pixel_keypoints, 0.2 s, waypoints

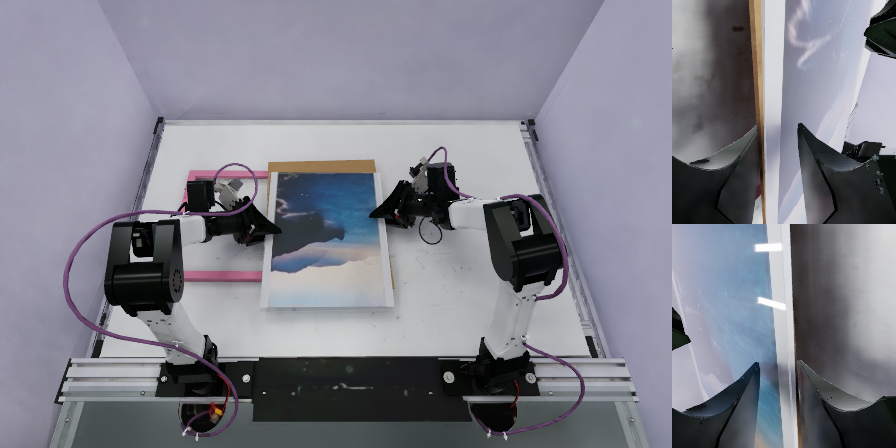R 108 -23 1047, -76 -7 65, 55 47 69, 27. L -156 19 1009, 76 -8 64, 52 -51 -68, 25. Camera 934, 0 -51 -86

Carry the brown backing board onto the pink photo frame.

R559474471517466480520472463 L367508487416495491410505485
